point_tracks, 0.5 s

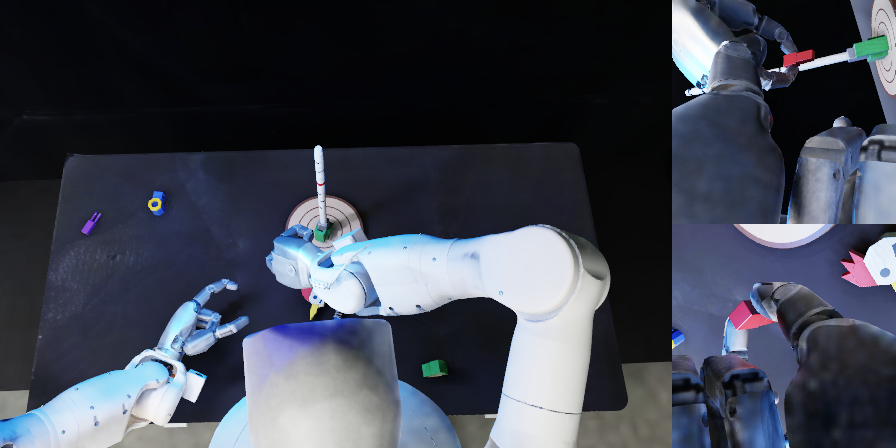R -79 51 1136, -4 -30 95, 96 25 12, 14, tips -43 -83 198, -42 -104 198, -26 -75 100, -5 -78 94, 13 -85 83. L -183 160 1127, 94 -23 24, -33 -58 74, 77, tips -54 54 199, -55 144 199, -25 76 99, -4 79 94, 15 84 84. Camera 1231, -1 -36 -93
0: (292.9, 274.6, 1.021)
1: (285.8, 248.6, 1.134)
2: (303.0, 252.9, 1.138)
3: (-0.043, -0.083, 0.198)
4: (-0.042, -0.104, 0.198)
5: (-0.026, -0.075, 0.100)
6: (-0.005, -0.078, 0.094)
7: (0.013, -0.085, 0.083)
10: (174.7, 326.2, 1.098)
11: (233.7, 291.6, 1.163)
12: (244.5, 327.2, 1.091)
13: (-0.054, 0.054, 0.199)
14: (-0.055, 0.144, 0.199)
15: (-0.025, 0.076, 0.099)
16: (-0.004, 0.079, 0.094)
17: (0.015, 0.084, 0.084)

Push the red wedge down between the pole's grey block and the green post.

0: (296.7, 263.9, 1.032)
1: (297.8, 236.0, 1.143)
2: (307.9, 238.9, 1.145)
10: (183.1, 318.0, 1.110)
11: (240.3, 283.4, 1.177)
12: (252.7, 320.5, 1.106)
14: (-0.055, 0.143, 0.199)
